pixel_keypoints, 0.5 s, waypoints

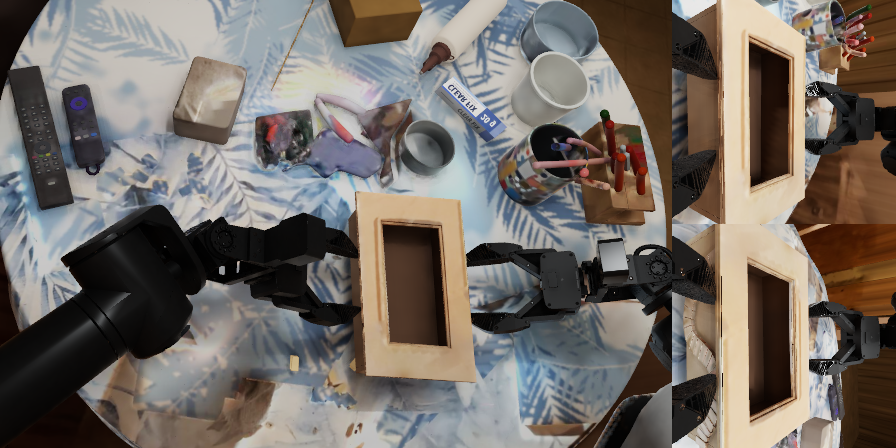R 179 96 848, -95 9 29, 1 -94 33, 70. L 30 82 813, 73 21 65, 1 95 -32, 70. Camera 873, 21 -33 -92

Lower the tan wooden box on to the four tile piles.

R657592483572646481570550484 L392562485466635486466536488
